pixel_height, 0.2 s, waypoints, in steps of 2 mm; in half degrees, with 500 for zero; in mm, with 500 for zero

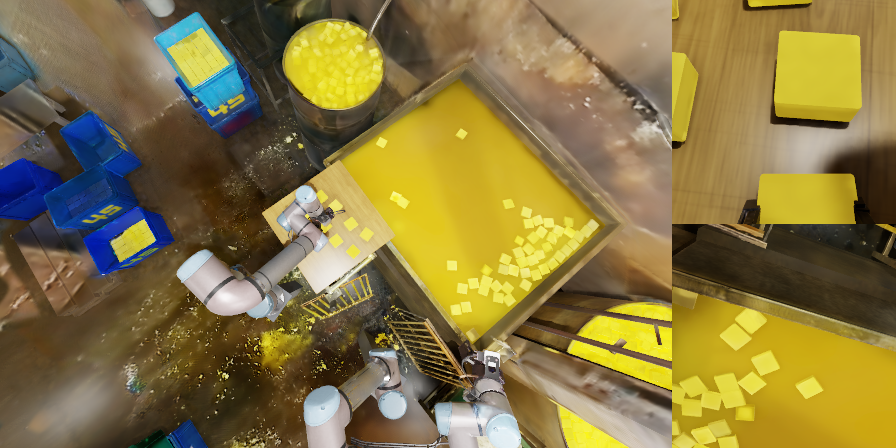R 498 1006 -282, 28 87 40, -81 -1 59, 88. L -56 1325 212, 22 94 -26, -74 -1 -67, 48. Camera 2077, 0 99 16, 100 0 0

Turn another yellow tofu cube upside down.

L325226373477500479499
